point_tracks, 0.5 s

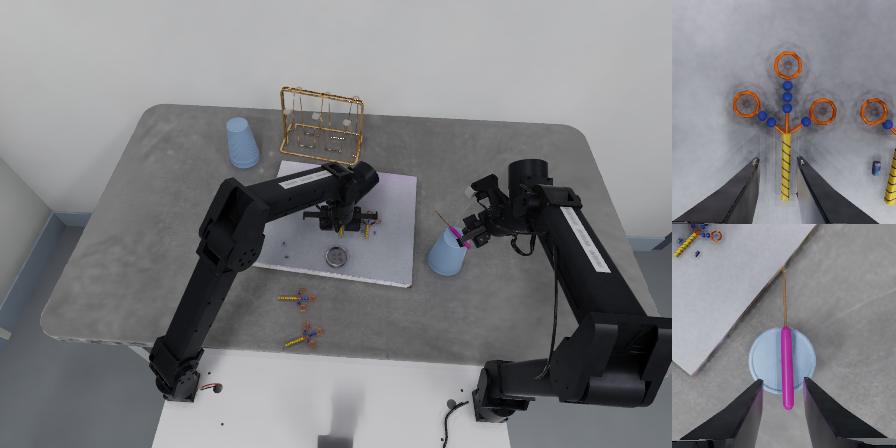R 282 12 831, -25 16 95, 87 -40 29, 23. L 9 11 992, -1 36 93, 100 3 0, 20. Camera 853, 2 -57 -82
0: (509.1, 219.8, 0.716)
1: (462.9, 234.0, 0.825)
2: (478.9, 225.7, 0.837)
10: (340.8, 209.1, 0.880)
11: (347.7, 228.5, 0.992)
12: (331.6, 228.0, 0.992)

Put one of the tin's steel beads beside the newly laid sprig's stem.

0: (509.1, 219.8, 0.716)
1: (462.8, 234.0, 0.824)
2: (479.0, 225.6, 0.837)
10: (339.4, 216.6, 0.842)
11: (346.0, 242.1, 0.946)
12: (333.7, 237.7, 0.952)
